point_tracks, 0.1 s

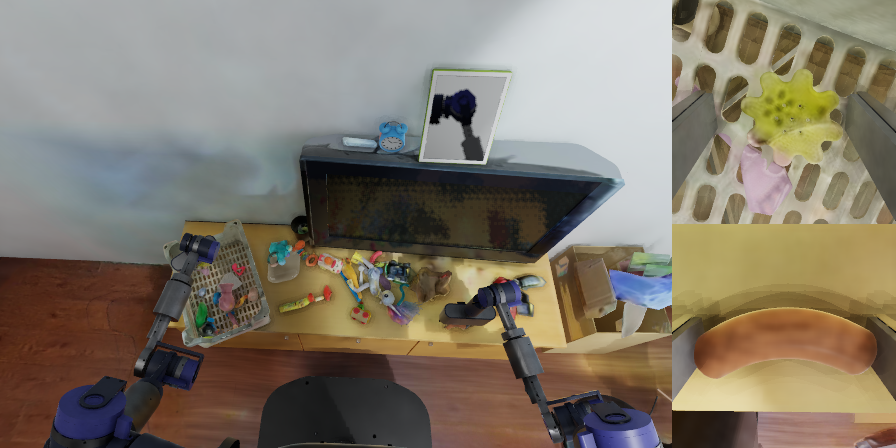R 423 356 1417, -1 48 88, 100 4 -1, 70. L -498 142 1489, -17 28 94, 76 -57 31, 59. Camera 1436, 0 -47 -88
0: (465.9, 315.6, 1.311)
1: (443.2, 324.5, 1.417)
2: (468.7, 325.6, 1.416)
10: (196.4, 255.5, 1.376)
11: (210.6, 255.9, 1.501)
12: (192.3, 268.7, 1.477)

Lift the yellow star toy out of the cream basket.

0: (465.9, 314.7, 1.310)
1: (443.8, 323.3, 1.417)
2: (467.7, 324.5, 1.416)
10: (196.4, 255.9, 1.377)
11: (210.7, 256.1, 1.502)
12: (192.6, 268.7, 1.479)
